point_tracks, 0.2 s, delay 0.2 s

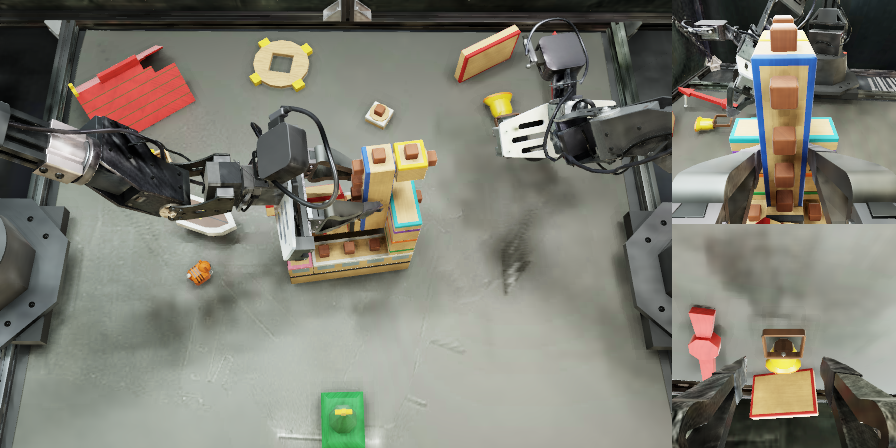R 259 -129 898, -13 -20 97, -98 20 -9, 53. L 38 -38 749, 96 -2 28, 13 92 -37, 31. Camera 839, 0 -38 -92
0: (565.4, 135.9, 0.781)
1: (549.3, 125.3, 0.901)
2: (498.8, 135.4, 0.894)
10: (265.7, 191.5, 0.716)
11: (372.6, 210.8, 0.740)
12: (366.0, 170.8, 0.759)

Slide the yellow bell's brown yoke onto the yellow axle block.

0: (564.8, 135.9, 0.786)
1: (549.6, 125.4, 0.906)
2: (498.4, 135.6, 0.899)
10: (265.7, 191.4, 0.716)
11: (370.6, 198.5, 0.746)
12: (368.0, 182.8, 0.753)
